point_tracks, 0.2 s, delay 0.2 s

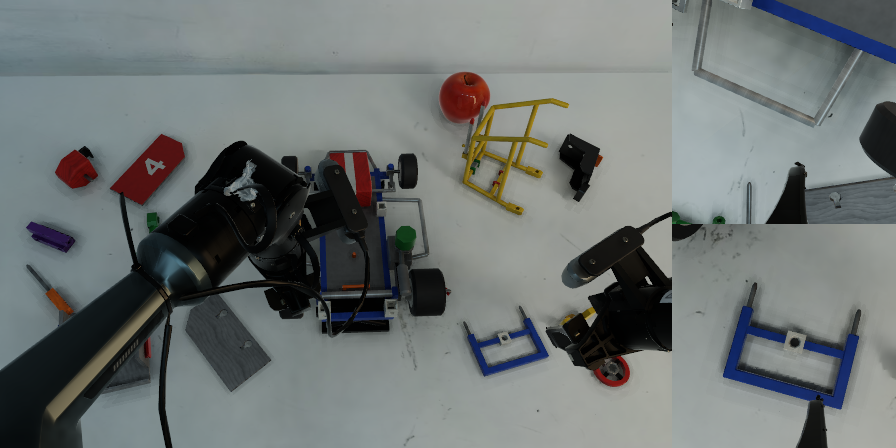R 275 109 621, -25 18 95, 84 -45 30, 63. L -61 44 626, -1 31 95, 38 88 -28, 69. Camera 684, 0 -53 -85
0: (666.5, 318.7, 0.506)
1: (552.8, 338.9, 0.608)
2: (605.0, 302.1, 0.633)
10: (272.3, 230.8, 0.512)
11: (296.7, 298.2, 0.614)
12: (269.3, 228.0, 0.639)

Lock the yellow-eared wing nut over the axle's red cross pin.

0: (686.7, 333.7, 0.536)
1: (574.6, 335.8, 0.643)
2: (629.4, 308.7, 0.662)
10: (276.4, 243.4, 0.515)
11: (292.9, 315.3, 0.612)
12: (279.7, 240.0, 0.643)
